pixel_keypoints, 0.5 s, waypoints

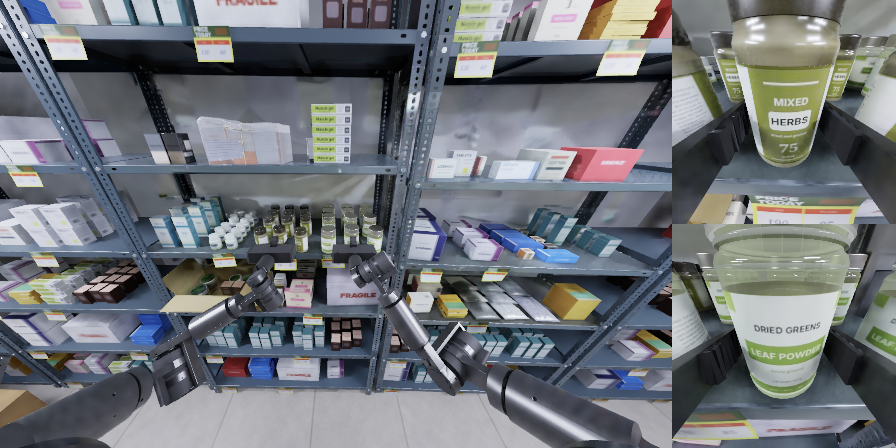R 70 79 849, 1 -28 96, 100 0 -1, 65. L -249 78 849, -3 -28 96, 100 -1 3, 55. Base. Camera 496, 0 -89 -45

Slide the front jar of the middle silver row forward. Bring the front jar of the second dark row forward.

R517544496507527497523527497 L438544497452527497438527498
